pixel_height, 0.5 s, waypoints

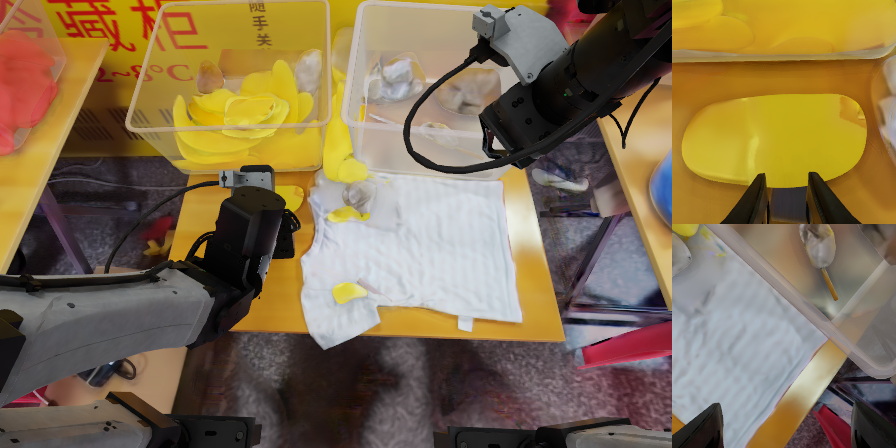R 193 331 282, -5 94 35, 81 -17 56, 64. L -120 522 284, -1 61 79, 100 -3 3, 20. Camera 551, -2 89 45, 100 2 0

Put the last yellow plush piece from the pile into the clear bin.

R514132219500500500501 L270216023508500501531
